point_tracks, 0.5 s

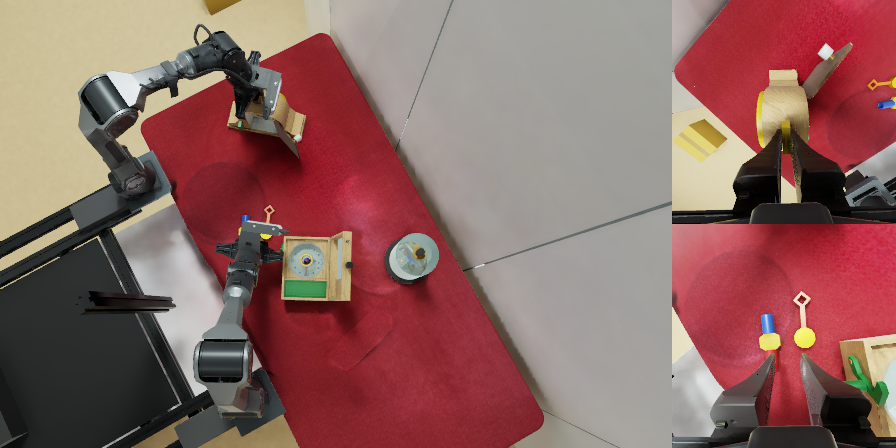R -214 47 1356, -4 -30 95, 98 15 9, 30. L -193 -311 1293, 17 19 97, -20 97 -15, 9. Camera 1397, 0 -16 -99
0: (248.1, 259.1, 1.242)
1: (243.9, 240.7, 1.354)
2: (263.1, 243.5, 1.359)
10: (241.1, 75.6, 1.177)
11: (256.4, 103.4, 1.291)
12: (259.0, 92.4, 1.295)

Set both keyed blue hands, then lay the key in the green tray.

0: (238.5, 278.7, 1.254)
1: (235.0, 246.0, 1.349)
2: (256.5, 248.3, 1.353)
10: (241.0, 76.3, 1.176)
11: (256.5, 102.6, 1.291)
12: (258.3, 95.1, 1.294)
